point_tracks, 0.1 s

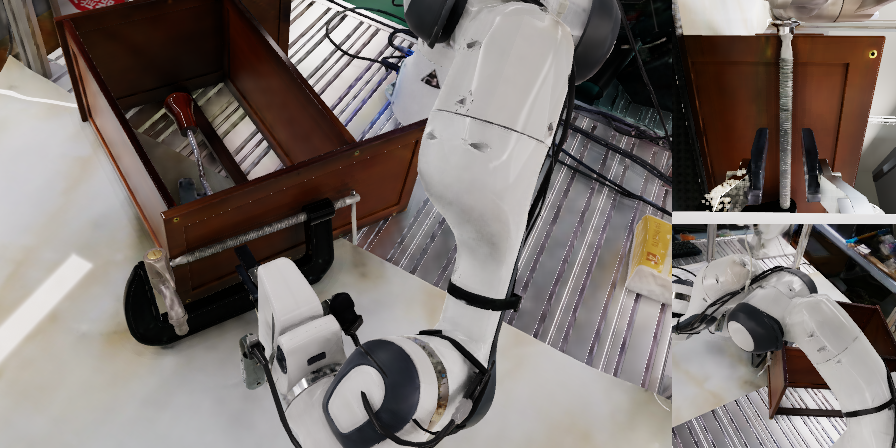R -115 49 774, -49 -68 55, 7 -66 -75, 24. Camera 776, 11 -60 -79
0: (287.1, 338.3, 0.708)
1: (244.7, 274.1, 0.791)
2: (243.4, 252.2, 0.757)

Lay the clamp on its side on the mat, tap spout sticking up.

0: (279.0, 324.6, 0.719)
1: (237.6, 262.7, 0.801)
2: (236.0, 241.0, 0.768)
